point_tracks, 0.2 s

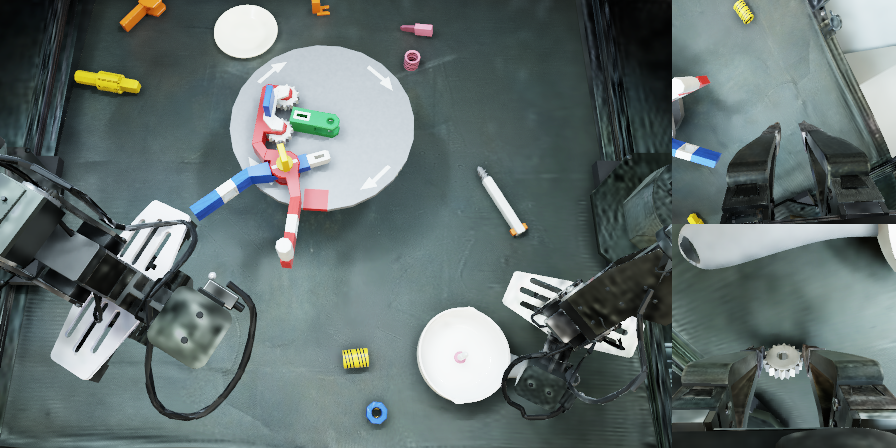R 298 110 766, 25 15 96, -88 -39 29, 32. L -155 91 566, 23 42 88, -47 84 -28, 16. Camera 776, 0 -33 -95
0: (575.3, 305.8, 0.651)
1: (581.4, 315.9, 0.758)
2: (542.4, 298.9, 0.773)
10: (106.3, 274.4, 0.461)
11: (166.9, 333.5, 0.561)
12: (187.1, 301.2, 0.571)

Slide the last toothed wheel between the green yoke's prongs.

0: (575.1, 306.0, 0.651)
1: (569.1, 310.8, 0.763)
2: (554.2, 304.2, 0.769)
10: (106.1, 274.3, 0.461)
11: (166.0, 334.7, 0.561)
12: (187.7, 299.9, 0.572)
